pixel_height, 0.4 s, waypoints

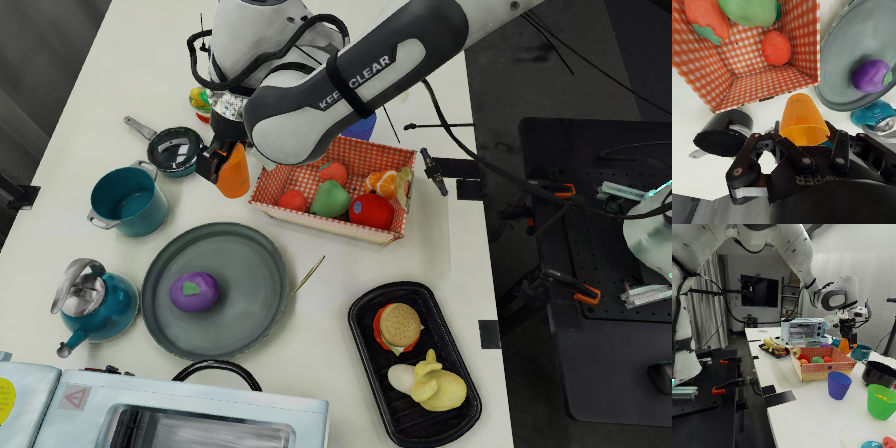R -190 612 433, -32 95 0, -46 -16 -87, 76. Camera 739, 0 89 46, 100 0 0

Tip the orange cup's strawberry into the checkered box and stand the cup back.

R226150166471529480460
